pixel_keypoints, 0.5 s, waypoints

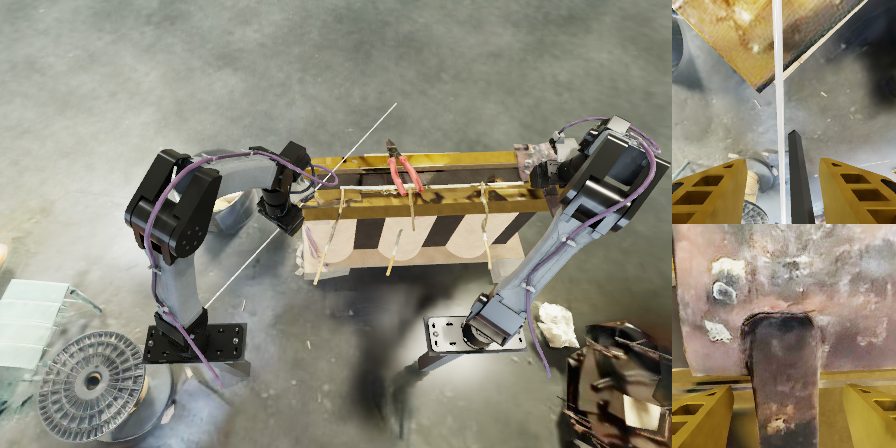R 560 -110 1003, -1 17 99, 100 0 1, 65. L -131 -1 949, -1 46 89, 79 55 -27, 42. Camera 854, 1 -45 -89

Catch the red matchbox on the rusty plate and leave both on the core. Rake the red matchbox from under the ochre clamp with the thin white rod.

R740418499703438499719438499 L441463498450502505445495492
